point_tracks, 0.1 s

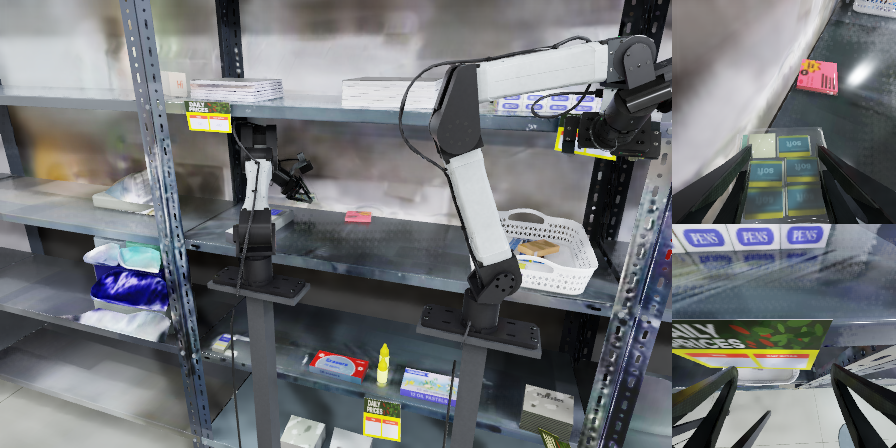R 489 -134 805, 29 25 93, 94 13 -32, 98. L -93 -91 1437, 77 55 32, 12 37 -92, 64. Camera 473, 1 -94 -35
0: (620.9, 121.4, 0.694)
1: (564.8, 149.4, 0.824)
2: (637.3, 154.0, 0.786)
10: (278.3, 175.1, 1.398)
11: (308.7, 200.4, 1.398)
12: (307.1, 192.6, 1.475)

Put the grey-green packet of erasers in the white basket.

0: (620.9, 121.4, 0.694)
1: (564.8, 149.3, 0.824)
2: (637.3, 154.0, 0.786)
10: (279.0, 175.5, 1.398)
11: (309.0, 198.9, 1.415)
12: (308.2, 194.8, 1.455)
